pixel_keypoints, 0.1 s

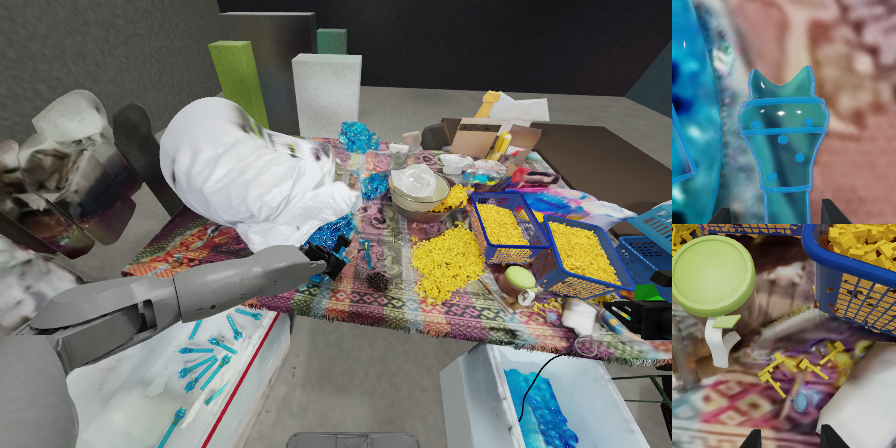R 658 194 534, 0 -2 100, 100 0 0, 22. L 2 151 825, 32 26 91, 75 52 -41, 34. Base. Camera 715, 0 -69 -72

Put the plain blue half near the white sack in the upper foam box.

R854660500769623500784623500 L489557501505567504496557499 B500500500
